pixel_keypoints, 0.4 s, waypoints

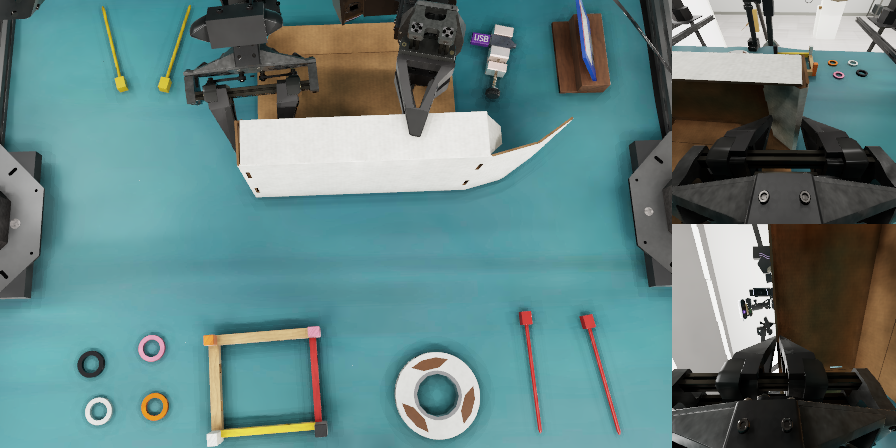R 84 -109 652, -21 97 -13, 6 15 99, 3. L -89 -88 723, 10 98 17, -99 11 -2, 38. Camera 766, 0 -21 -98

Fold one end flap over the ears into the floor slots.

R598195502578346506576354499 L413231494405391495450382494
